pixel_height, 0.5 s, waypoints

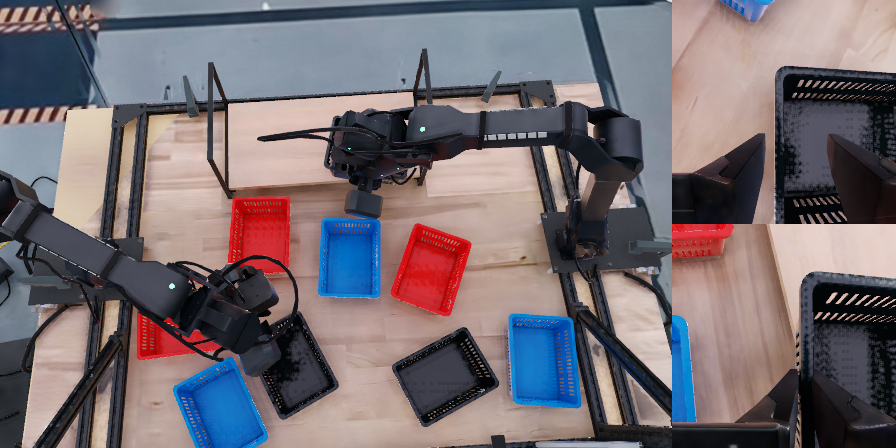R 24 828 417, -41 88 25, 17 -20 97, 5. L -126 864 144, 49 87 5, 46 -21 -86, 31. Camera 966, -1 94 35, 100 1 0

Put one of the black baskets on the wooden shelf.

R355146133501502499495 L269322102500500500499
